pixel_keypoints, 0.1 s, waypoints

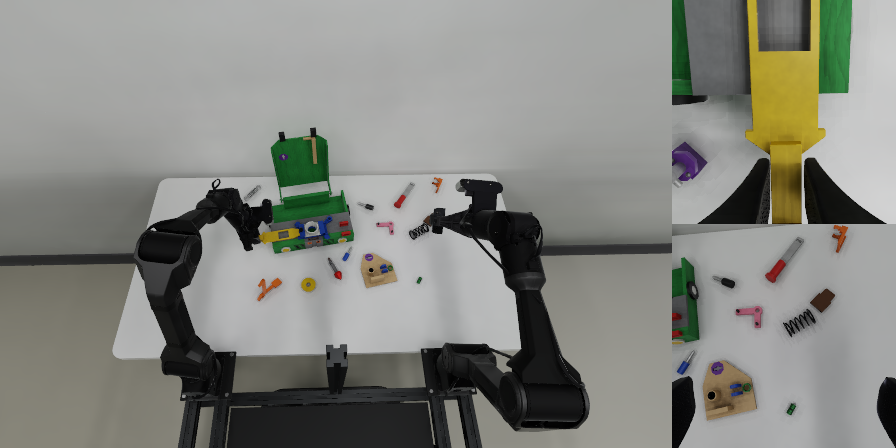R 273 -9 796, -11 -7 99, 99 6 11, 98. L -239 40 1048, 16 47 87, 18 85 -49, 16. Camera 991, 1 -50 -87

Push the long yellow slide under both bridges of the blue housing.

R646500500592492499644497501 L414489501428522505428513498
